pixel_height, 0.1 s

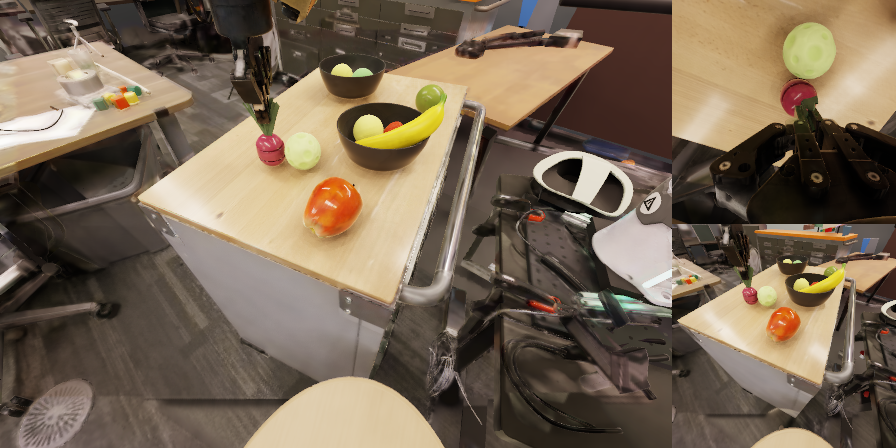R -123 213 437, 0 100 0, -5 0 -100, 10. Camera 310, -1 75 67, 100 1 0

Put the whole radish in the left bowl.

R262084144499502502490
